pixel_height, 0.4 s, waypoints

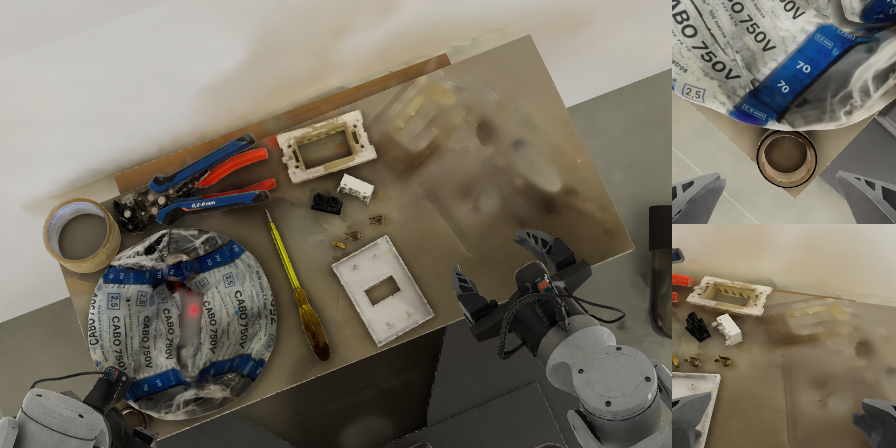R 185 1136 225, -39 58 71, 87 -3 50, 79. L -265 1212 35, 6 99 13, 91 0 -42, 59. Camera 1276, 0 97 23, 100 0 0

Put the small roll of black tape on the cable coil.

L130426010498502500499
